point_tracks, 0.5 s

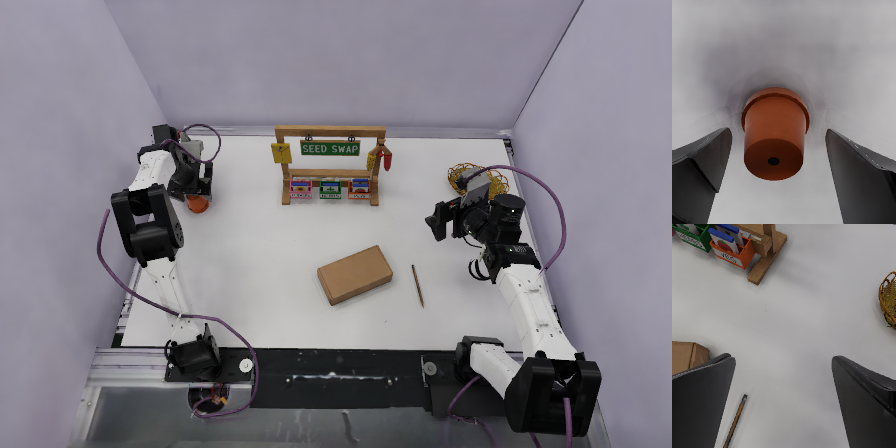R 262 -29 910, -39 -50 77, 90 -37 22, 78. L -416 -82 1118, 1 18 98, 100 2 -1, 80. Camera 974, 1 -50 -87
0: (478.9, 238.4, 0.817)
1: (427.5, 219.6, 0.899)
2: (461.7, 204.8, 0.921)
10: (178.5, 185.0, 1.000)
11: (212.3, 196.7, 1.117)
12: (178.6, 196.1, 1.118)

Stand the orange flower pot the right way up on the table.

0: (472.2, 235.4, 0.821)
1: (417.9, 216.9, 0.887)
2: (448.5, 207.2, 0.931)
10: (176.8, 181.4, 0.975)
11: (204.8, 193.1, 1.093)
12: (186.5, 193.0, 1.095)
